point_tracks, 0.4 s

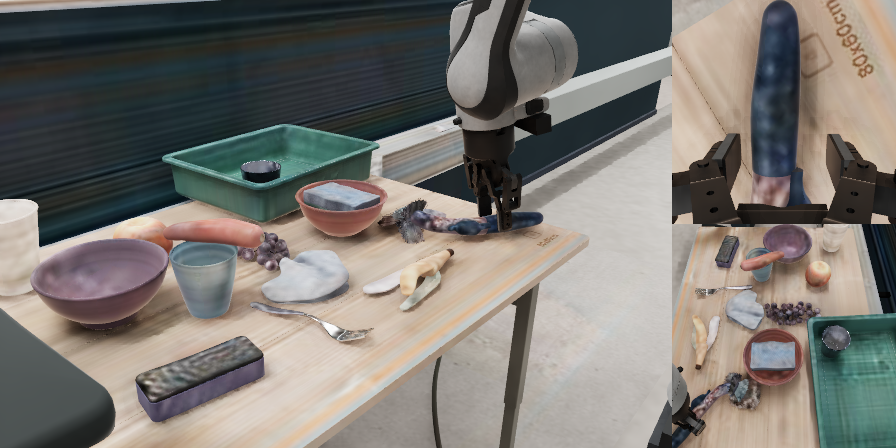R 252 -15 980, 18 88 43, 29 37 -88, 52. Camera 409, 0 -92 -40
0: (489.1, 143.8, 0.928)
1: (483.0, 206.7, 1.012)
2: (506.4, 223.0, 0.949)

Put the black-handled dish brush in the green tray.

0: (489.3, 149.1, 0.935)
1: (482.0, 210.7, 1.020)
2: (504.9, 227.9, 0.957)
